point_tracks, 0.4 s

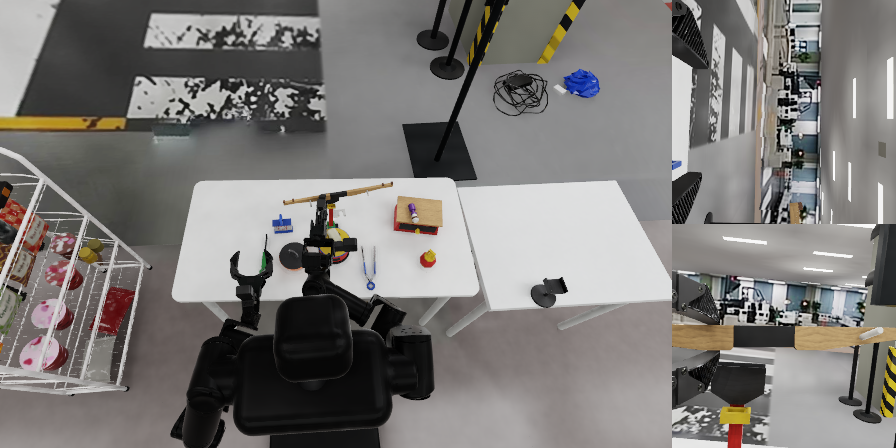R -43 -89 1273, 10 -83 55, 7 56 82, 25. L -306 82 1276, -9 -92 38, 99 -6 9, 84. Camera 1395, 1 -49 -87
0: (320.1, 226.9, 1.206)
1: (323.5, 195.5, 1.254)
2: (324.7, 203.1, 1.291)
10: (251.8, 279.0, 1.230)
11: (266.4, 245.8, 1.280)
12: (237.3, 247.6, 1.271)

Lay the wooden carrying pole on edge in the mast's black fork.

0: (314.5, 224.1, 1.227)
1: (318.8, 194.7, 1.281)
2: (319.1, 197.9, 1.298)
